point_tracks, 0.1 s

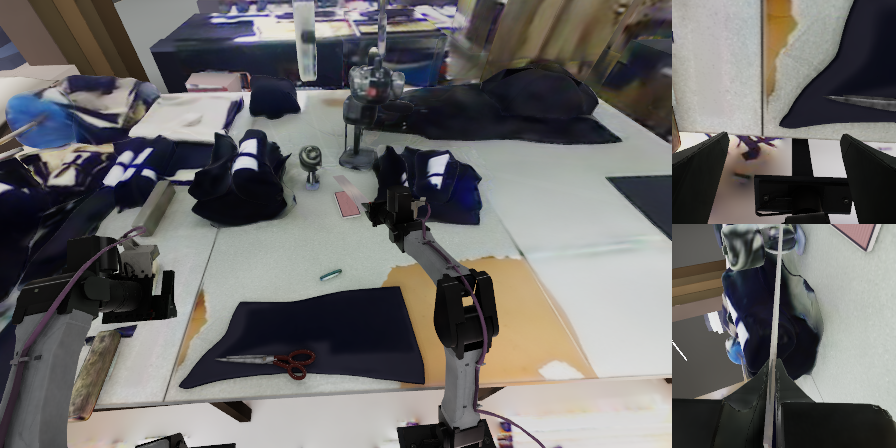R 99 -63 915, -22 -39 90, 10 90 41, 2. L -415 202 637, -4 26 97, 100 -5 5, 84. Camera 853, -1 -68 -73
0: (379.3, 218.3, 0.808)
1: (366.0, 201.7, 0.911)
2: (366.3, 207.9, 0.920)
10: (116.5, 315.5, 0.521)
11: (177.7, 310.9, 0.640)
12: (130.8, 314.1, 0.634)

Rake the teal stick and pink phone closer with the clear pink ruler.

0: (379.0, 218.5, 0.810)
1: (365.9, 202.4, 0.914)
2: (366.3, 208.1, 0.922)
10: (116.6, 315.6, 0.521)
11: (178.0, 310.9, 0.640)
12: (130.6, 314.1, 0.634)
